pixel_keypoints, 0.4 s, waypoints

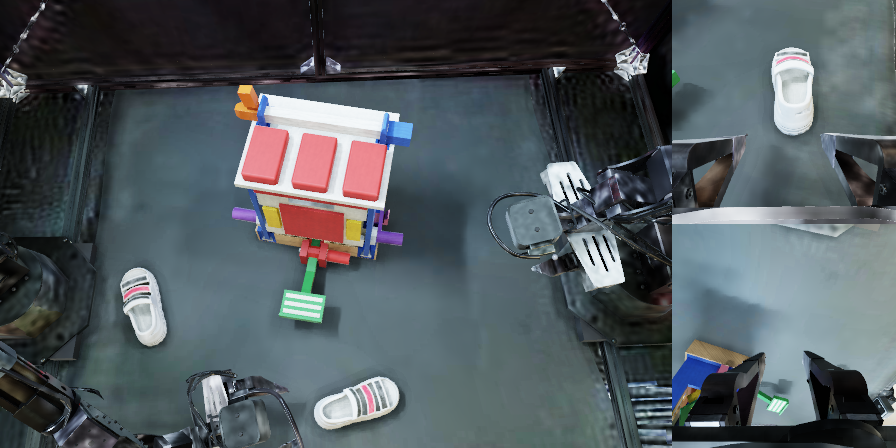R 260 33 689, -31 38 87, 21 92 -32, 36. L -68 265 736, 76 2 65, 30 88 -37, 59. Camera 837, -1 -39 -92

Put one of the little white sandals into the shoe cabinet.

R767484505691507506706572504 L379815515464830514448739515
